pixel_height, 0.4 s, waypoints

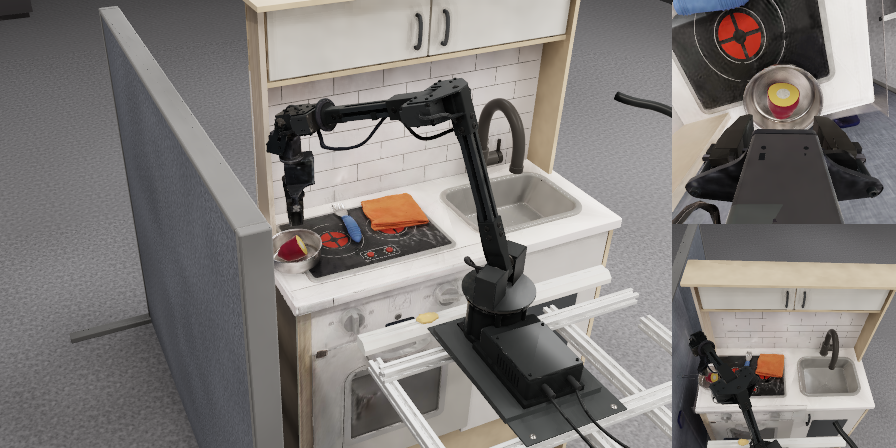R -71 663 1110, 3 100 1, 13 0 -99, 56. Camera 765, 0 53 85, 100 0 0

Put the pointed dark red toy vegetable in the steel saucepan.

done
